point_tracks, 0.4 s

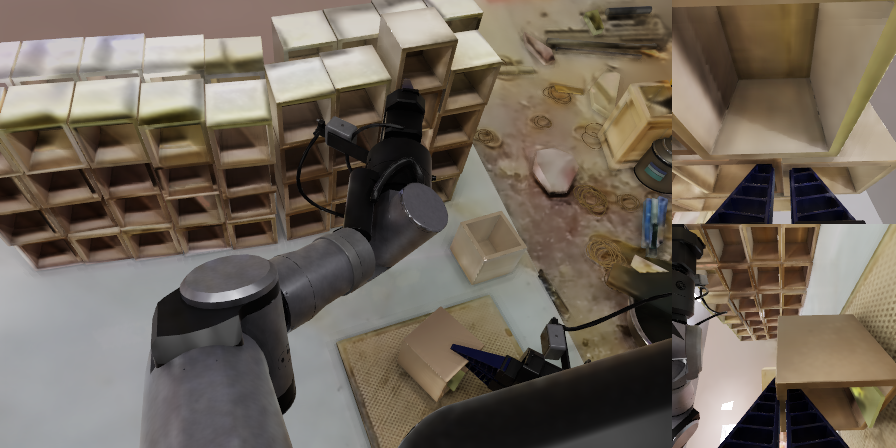R 182 188 740, -83 -45 34, 0 61 79, 7. L 107 -214 771, 8 -81 59, 4 -58 -81, 14. Camera 806, 4 -59 -81
0: (534.6, 395.0, 0.700)
1: (459.1, 346.0, 0.730)
2: (455.5, 353.4, 0.751)
10: (405.1, 141.7, 0.701)
11: (406.5, 78.1, 0.757)
12: (403.1, 95.9, 0.785)

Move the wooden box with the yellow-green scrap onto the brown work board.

0: (532.7, 396.4, 0.703)
1: (457.1, 348.8, 0.736)
2: (454.5, 354.2, 0.752)
10: (405.3, 141.7, 0.701)
11: (405.8, 81.9, 0.763)
12: (403.9, 92.3, 0.780)
